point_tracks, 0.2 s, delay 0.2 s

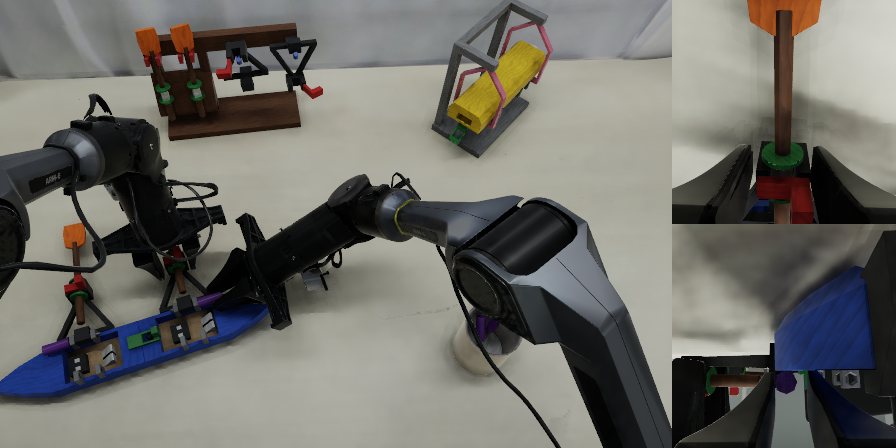R -150 94 720, -82 51 25, 35 80 -49, 20. L -223 54 755, 2 64 77, 94 -28 20, 39. Camera 713, 2 -52 -85
0: (294.8, 249.4, 0.689)
1: (218.1, 282.4, 0.729)
2: (225.6, 308.5, 0.710)
10: (149.4, 205.5, 0.662)
11: (195.6, 256.9, 0.761)
12: (153.0, 269.7, 0.749)

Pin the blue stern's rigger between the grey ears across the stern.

0: (292.3, 247.3, 0.689)
1: (215.9, 279.5, 0.730)
2: (222.8, 305.2, 0.711)
10: (149.5, 205.7, 0.662)
11: (196.0, 256.9, 0.761)
12: (152.6, 270.0, 0.749)
